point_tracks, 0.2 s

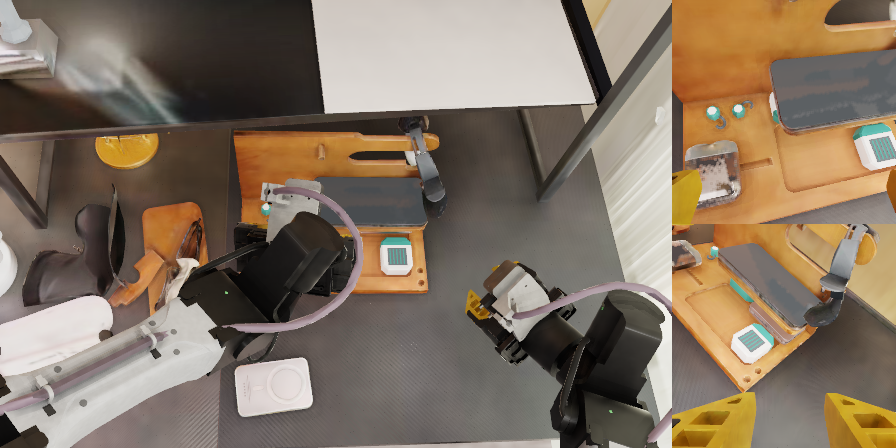R 188 77 795, -51 -52 68, 70 -71 -1, 34. L -39 17 819, 18 -37 91, 98 12 -15, 94. Camera 889, 7 -44 -90
0: (561.6, 350.4, 0.713)
1: (472.9, 302.2, 0.795)
2: (504.0, 271.0, 0.794)
10: (280.6, 279.7, 0.709)
11: (349.4, 243.0, 0.810)
12: (261.9, 231.8, 0.827)

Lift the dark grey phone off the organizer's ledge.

0: (560.9, 352.1, 0.715)
1: (470.5, 304.1, 0.794)
2: (500.5, 272.0, 0.792)
10: (295.1, 274.7, 0.722)
11: (362.0, 236.6, 0.820)
12: (275.5, 226.0, 0.838)
